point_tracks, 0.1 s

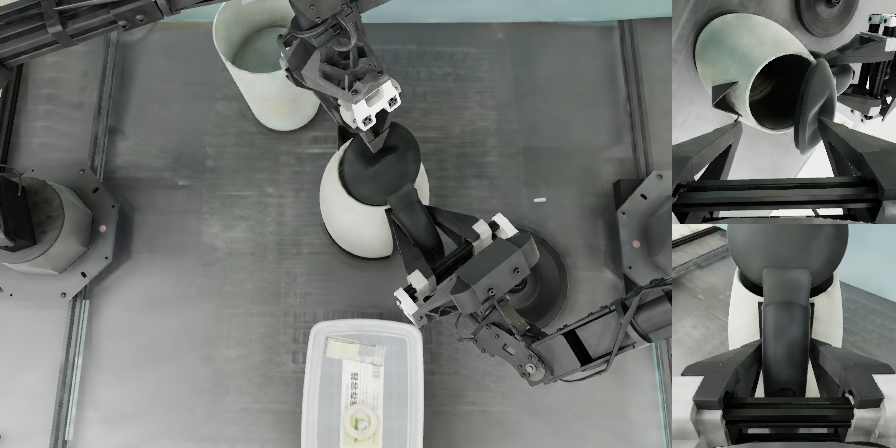R 93 -1 641, -57 -68 47, 80 -60 10, 30. L 23 -107 586, 33 55 77, 52 57 -63, 64. Camera 804, -5 -23 -97
0: (482.9, 298.0, 0.585)
1: (397.1, 236.0, 0.638)
2: (429.8, 211.2, 0.643)
10: (317.6, 37.1, 0.493)
11: (378.6, 144.7, 0.559)
12: (336.9, 109.8, 0.612)

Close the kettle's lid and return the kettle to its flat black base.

0: (481.0, 295.9, 0.585)
1: (405.4, 226.8, 0.640)
2: (418.4, 216.8, 0.642)
10: (305.5, 39.0, 0.517)
11: (363.4, 140.5, 0.588)
12: (323.9, 105.2, 0.638)
